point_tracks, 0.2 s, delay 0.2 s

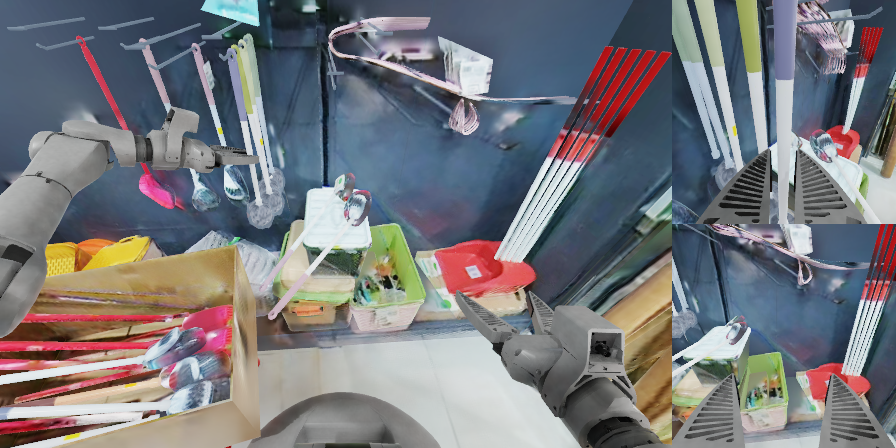R 295 137 504, 3 -33 94, 100 1 -3, 119. L -238 -188 756, 70 -11 70, 65 50 -57, 31. Base. Camera 825, 0 -75 -66
0: (538.0, 346.8, 0.391)
1: (456.8, 297.1, 0.506)
2: (532.7, 298.4, 0.502)
10: (205.8, 153.4, 0.671)
11: (254.9, 160.0, 0.741)
12: (246.4, 153.5, 0.770)
base: (0.000, 0.000, 0.000)

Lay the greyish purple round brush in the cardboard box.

0: (538.1, 346.8, 0.390)
1: (456.8, 297.0, 0.506)
2: (532.7, 298.4, 0.502)
10: (206.1, 153.5, 0.672)
11: (252.5, 158.1, 0.751)
12: (249.1, 155.5, 0.762)
